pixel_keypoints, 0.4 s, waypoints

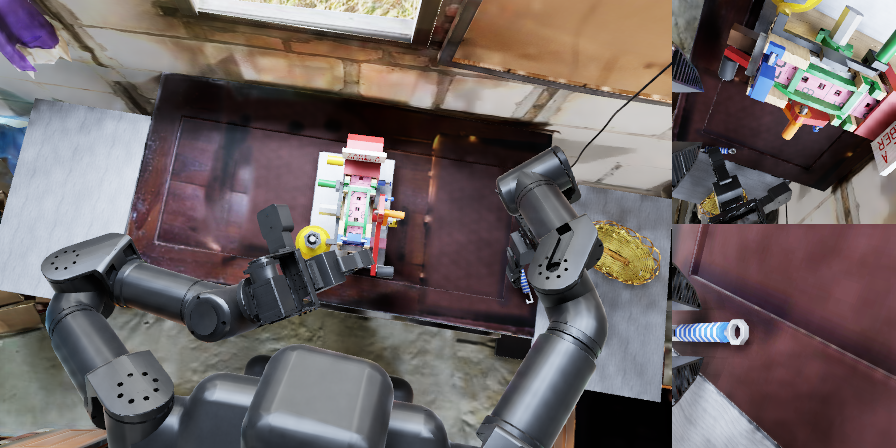R 412 119 1344, 11 65 75, 97 -24 7, 35. L 40 68 1099, 60 -12 79, 72 -36 -59, 37. Camera 1376, 0 -19 -98

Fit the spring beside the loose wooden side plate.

R696535505675590504701580504 L481575500536548498510566501
